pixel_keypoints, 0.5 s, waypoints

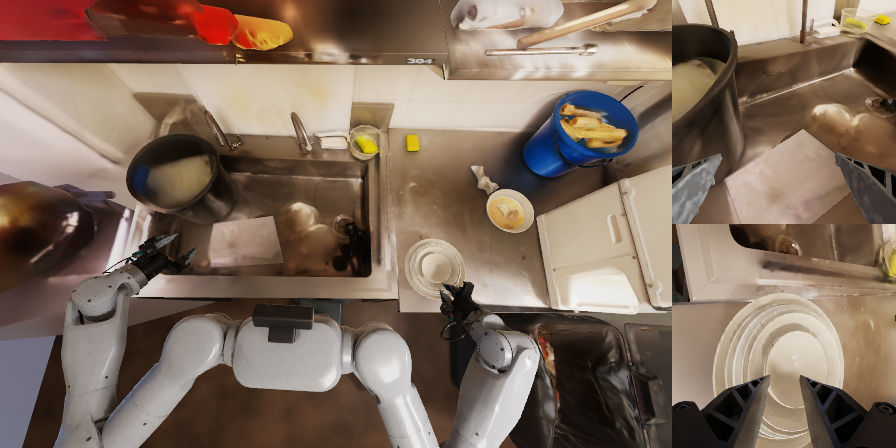R 329 198 801, -18 -32 93, 19 -94 -29, 21. L -478 61 829, 38 -51 77, 89 44 -14, 83. Camera 1140, 0 -30 -95

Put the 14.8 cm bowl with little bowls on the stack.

R638637452607608461612587458
